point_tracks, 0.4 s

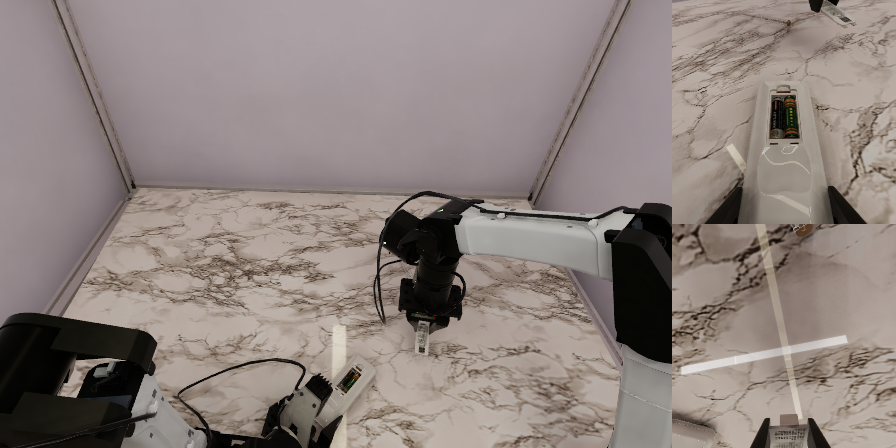R 160 188 705, 1 76 65, 98 12 -15, 23. L -18 308 634, 58 -16 80, 77 44 -46, 51. Camera 663, 4 -76 -65
0: (433.3, 283.4, 0.627)
1: (411.4, 324.9, 0.708)
2: (435.0, 328.6, 0.702)
10: (273.4, 458.1, 0.538)
11: (341.5, 425.7, 0.618)
12: (309.0, 397.0, 0.651)

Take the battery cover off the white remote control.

0: (448.1, 282.3, 0.656)
1: (425.8, 324.6, 0.733)
2: (444.4, 324.4, 0.734)
10: (268.8, 460.6, 0.541)
11: (331.0, 424.6, 0.628)
12: (309.3, 404.4, 0.649)
